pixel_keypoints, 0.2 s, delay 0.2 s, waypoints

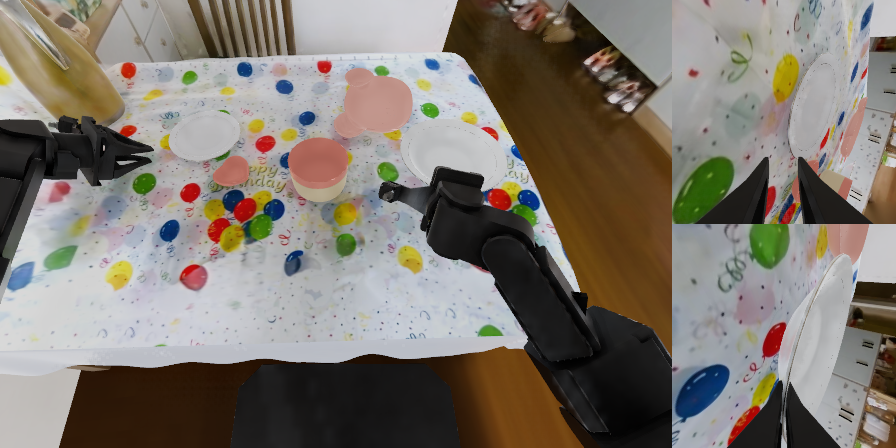R 192 -62 521, 25 -38 89, 15 -89 -42, 2. L -369 -135 576, 57 -15 81, 44 -78 -45, 22. Base. Camera 473, 0 -50 -86

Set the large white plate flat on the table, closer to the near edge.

R613525400605486421608472425 L230391498312379497309412502 B500500500
